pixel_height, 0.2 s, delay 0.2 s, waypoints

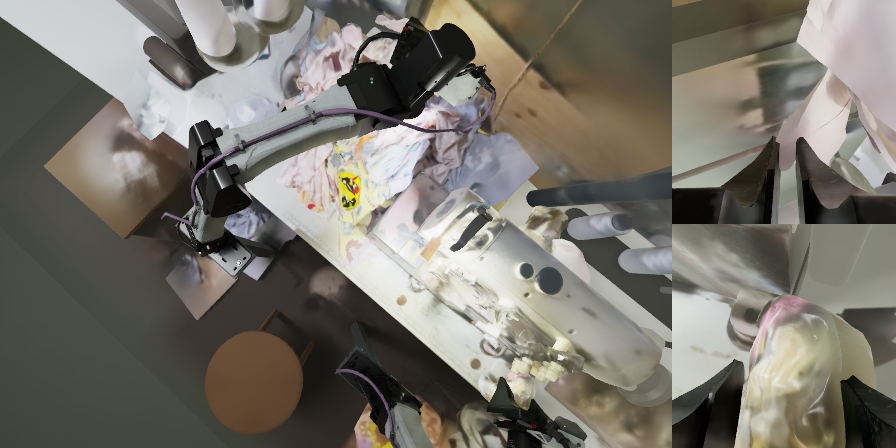R 397 715 -267, 35 40 85, 92 3 -39, 47. L 145 498 415, 36 36 86, -19 93 -31, 9. Camera 806, 1 99 13, 100 -1 0

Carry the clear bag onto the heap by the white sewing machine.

R517393109502499498456 L419032278499502496491
